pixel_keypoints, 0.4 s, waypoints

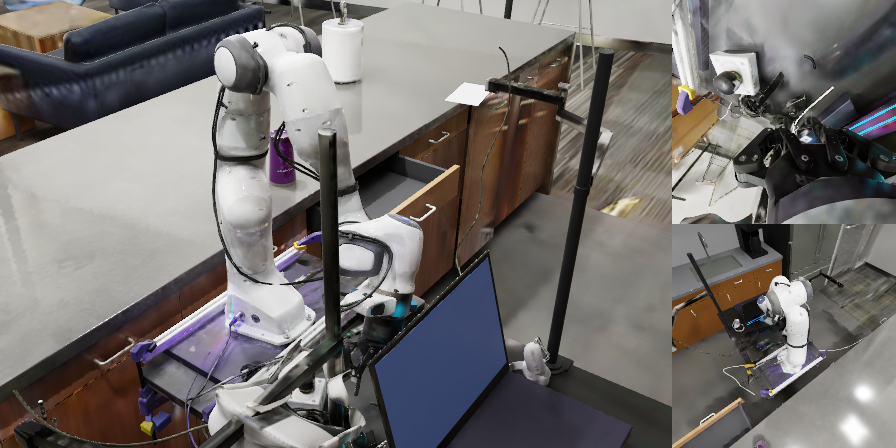R 66 325 1398, -18 97 19, 98 19 -5, 46. Camera 1029, 0 -86 -52

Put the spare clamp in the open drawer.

R535726509506805508542816508
